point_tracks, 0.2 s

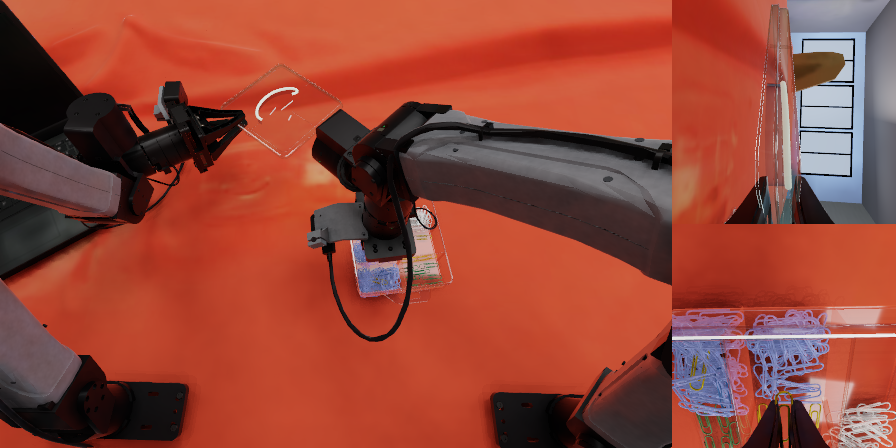R 68 31 545, 4 41 91, -12 -90 42, 7. L -159 -166 566, 85 -45 29, 6 -45 -89, 14. Camera 565, -1 -40 -92
0: (387.0, 209.2, 0.436)
1: (381.7, 252.5, 0.539)
2: (378.8, 236.2, 0.550)
10: (162.9, 149.4, 0.531)
11: (234.7, 112.7, 0.551)
12: (238.6, 127.6, 0.581)

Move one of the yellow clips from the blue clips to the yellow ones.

0: (389.9, 202.8, 0.420)
1: (382.1, 246.4, 0.526)
2: (379.4, 231.7, 0.535)
10: (162.9, 149.3, 0.531)
11: (235.1, 113.8, 0.553)
12: (238.4, 126.3, 0.578)
